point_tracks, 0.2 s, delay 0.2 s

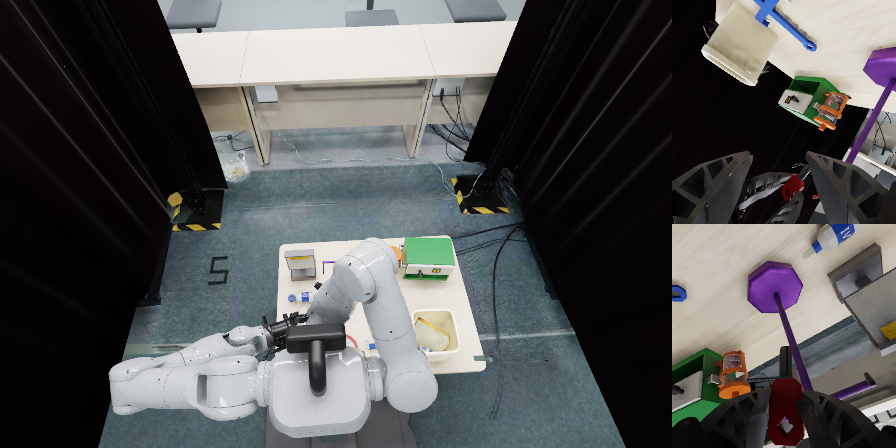R 15 216 1223, 16 -16 97, -84 -54 5, 24. L -67 330 1214, 91 -21 37, -42 -36 83, 41. Camera 1414, -2 -56 -83
0: (334.6, 298.8, 1.106)
1: (345.7, 289.7, 1.222)
2: (335.0, 282.8, 1.225)
10: (283.0, 330.9, 1.170)
11: (313.2, 314.7, 1.240)
12: (319.9, 325.2, 1.189)

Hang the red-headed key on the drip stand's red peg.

0: (343.0, 292.5, 1.116)
1: (346.0, 282.1, 1.235)
2: (340.3, 281.7, 1.236)
10: (283.0, 330.9, 1.170)
11: (313.2, 314.6, 1.240)
12: (319.9, 325.3, 1.188)
